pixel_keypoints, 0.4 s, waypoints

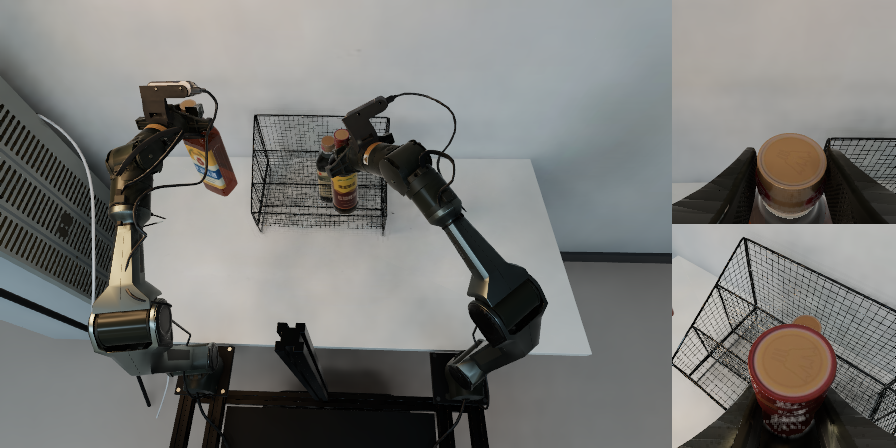R 17 -150 791, -42 -26 87, 83 -51 24, 28. L -302 -235 794, 10 -60 80, 100 4 -9, 35. Camera 982, -2 -48 -87

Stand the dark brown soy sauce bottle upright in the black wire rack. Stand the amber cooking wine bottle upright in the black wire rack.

R557368456514354451528343447 L327359441361312437342311434
